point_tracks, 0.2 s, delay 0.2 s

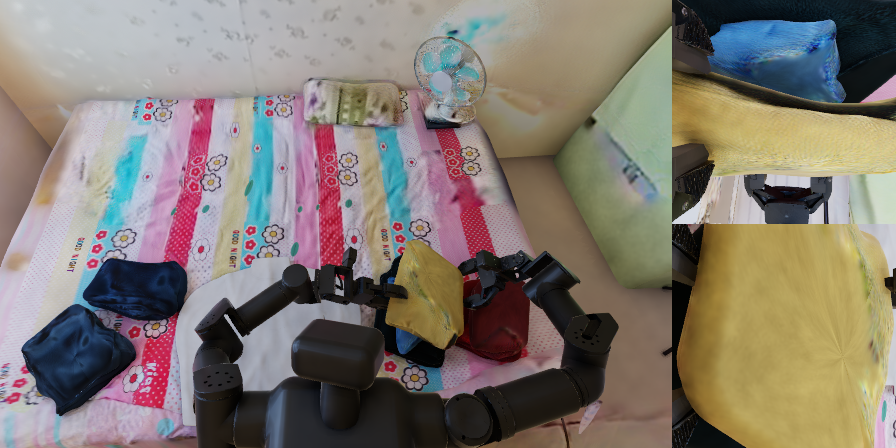R 383 216 1258, -64 41 65, 4 -83 56, 82. L 197 238 1200, 89 29 35, 45 -49 -74, 59. Camera 1296, 1 -57 -82
0: (487.0, 278.8, 1.180)
1: (456.2, 305.7, 1.229)
2: (452.0, 276.5, 1.287)
10: (366.3, 292.1, 1.158)
11: (407.3, 296.6, 1.171)
12: (392.6, 305.4, 1.230)

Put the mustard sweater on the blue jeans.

0: (484.3, 281.6, 1.196)
1: (454.1, 308.3, 1.244)
2: (449.6, 279.5, 1.302)
10: (366.9, 293.8, 1.171)
11: (404.2, 299.9, 1.196)
12: (396.3, 304.7, 1.229)
